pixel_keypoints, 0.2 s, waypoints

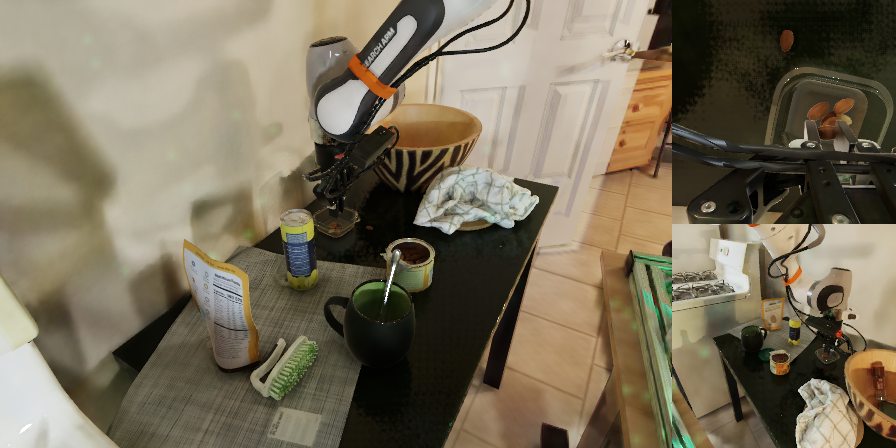R 2 -32 943, 5 82 58, -50 52 -69, 19. Camera 540, -5 -84 -55

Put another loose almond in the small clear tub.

R494412514499482503495488516
